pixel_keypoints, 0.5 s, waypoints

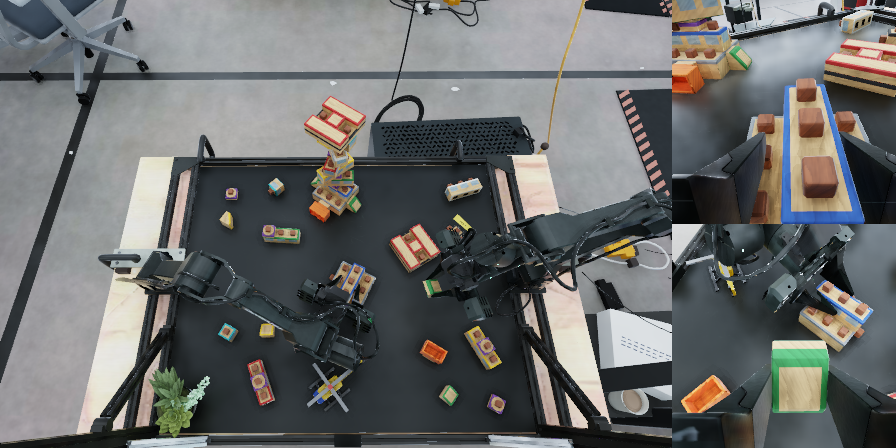R 209 134 842, -67 46 58, -26 -88 40, 31. L 30 150 984, 43 -62 66, 89 43 -17, 46. Camera 1010, 0 -41 -91

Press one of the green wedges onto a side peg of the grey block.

R647560500599601507596587493 L496645495521592498513586491
